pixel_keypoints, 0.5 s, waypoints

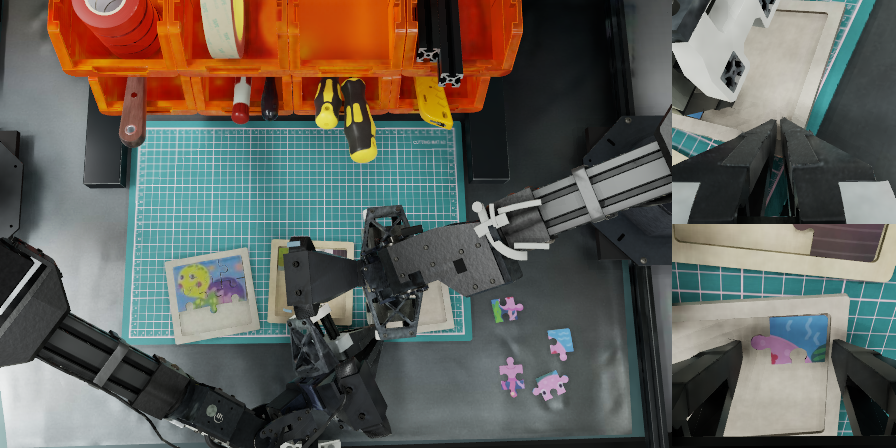R 62 66 772, -2 13 99, -9 -99 13, 47. L 49 138 760, 66 -41 63, 43 89 13, 0. Camera 790, 3 -19 -98

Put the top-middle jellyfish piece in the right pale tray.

R715658454686693459671620461 L472743506540673507533652507
